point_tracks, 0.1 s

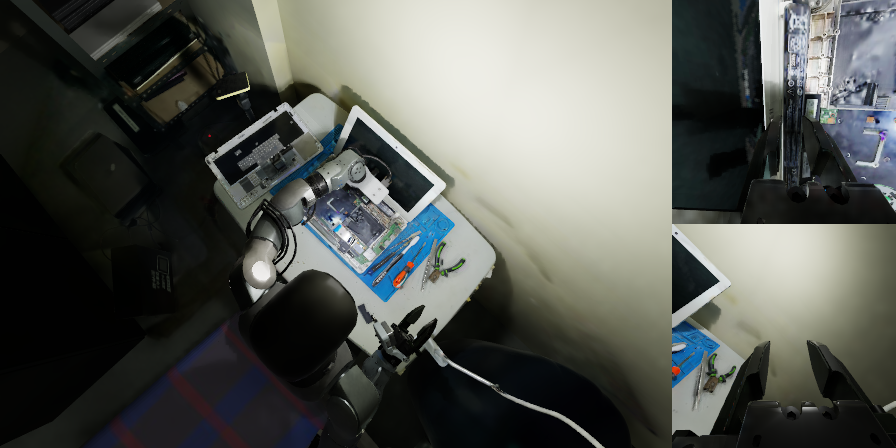R 202 203 774, 63 -77 -14, 37 45 -81, 40. L 87 -97 998, 31 29 90, -70 72 1, 21. Camera 1004, 0 -18 -98
0: (392.1, 354.9, 0.791)
1: (419.8, 307.4, 0.798)
2: (435.5, 325.5, 0.750)
10: (355.7, 172.1, 0.890)
11: (361.6, 195.1, 0.999)
12: (371.8, 184.8, 0.998)

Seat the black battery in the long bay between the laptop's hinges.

0: (392.3, 355.0, 0.791)
1: (419.9, 307.4, 0.798)
2: (435.7, 325.4, 0.750)
10: (355.6, 173.2, 0.897)
11: (362.0, 195.3, 1.006)
12: (370.5, 186.7, 1.005)
